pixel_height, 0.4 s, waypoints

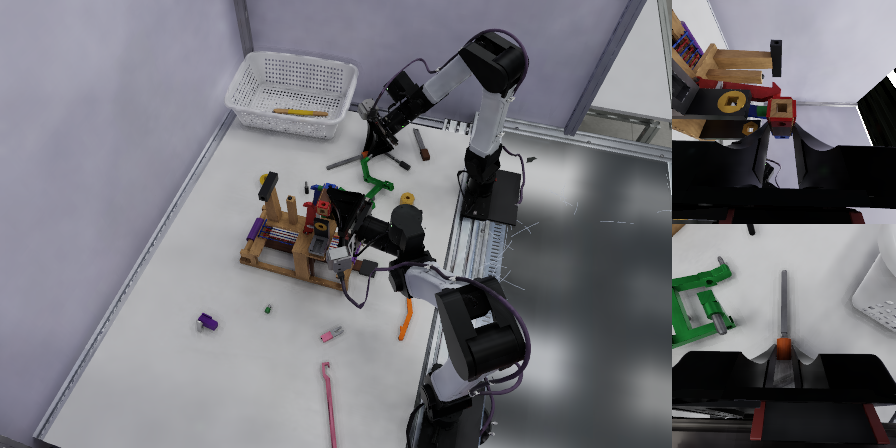R 85 1055 984, -78 54 -31, -37 0 93, 20. L -14 822 635, -90 -2 44, 0 -100 -4, 30. Camera 1074, -1 82 57, 100 1 0

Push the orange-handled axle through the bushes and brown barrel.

R368152020499500500480 L334202237497502499470
